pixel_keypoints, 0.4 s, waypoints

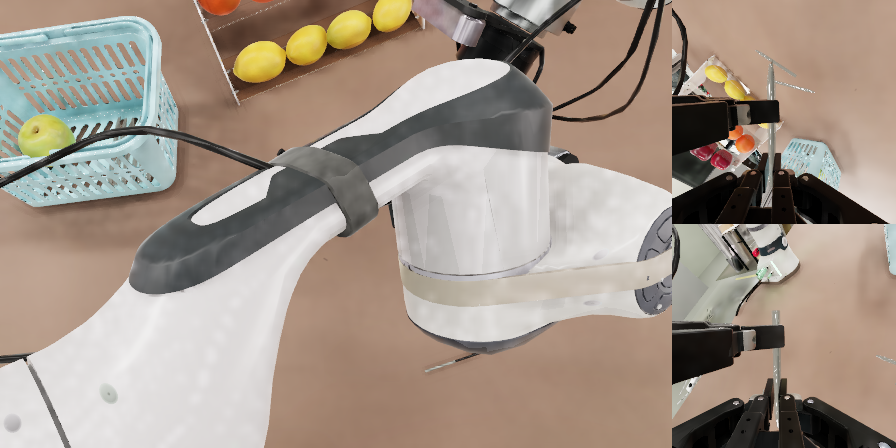R 110 -70 706, -44 79 43, -26 -57 78, 8. L 60 -74 675, -39 -28 88, -34 93 14, 10. Camera 851, -12 -40 -91

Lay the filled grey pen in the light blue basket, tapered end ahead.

R666251501620408494602377516 L588421484529403487535377489
